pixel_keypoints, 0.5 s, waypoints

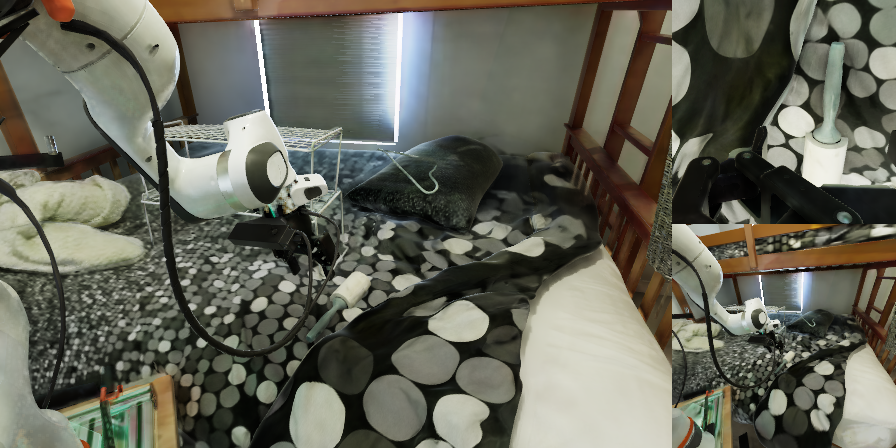R -45 106 784, 31 83 47, -81 -4 59, 88. Camera 846, -5 -87 -48

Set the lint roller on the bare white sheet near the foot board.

R457501544499571541460566537
